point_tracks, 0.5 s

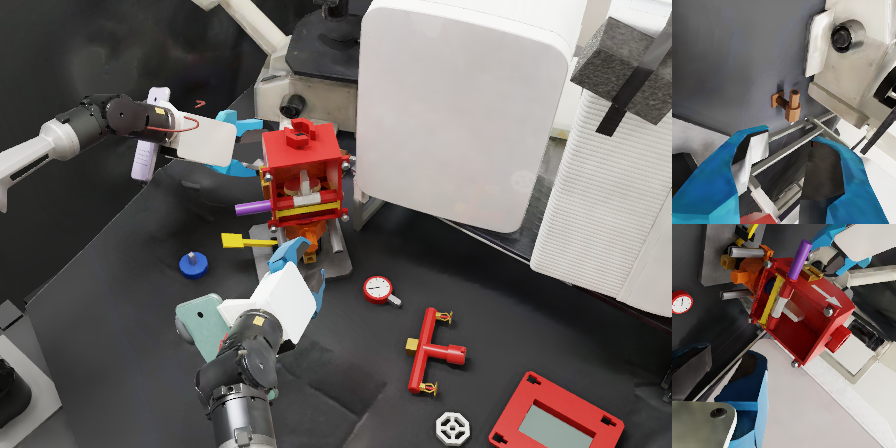R -39 49 1075, 13 -37 92, -50 -82 -26, 32. L -120 -124 1374, 63 5 77, 16 -98 -7, 35. Camera 1119, 0 -63 -78
0: (290.4, 301.7, 0.965)
1: (316.8, 276.1, 1.082)
2: (296.9, 244.6, 1.068)
10: (213.8, 143.1, 1.282)
11: (268.7, 136.4, 1.373)
12: (263.6, 168.1, 1.376)

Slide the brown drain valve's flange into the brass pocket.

0: (295.2, 289.3, 0.959)
1: (318.0, 274.0, 1.079)
2: (305.1, 238.1, 1.066)
10: (236.8, 140.0, 1.334)
11: (289.2, 131.9, 1.422)
12: (283.6, 162.8, 1.429)
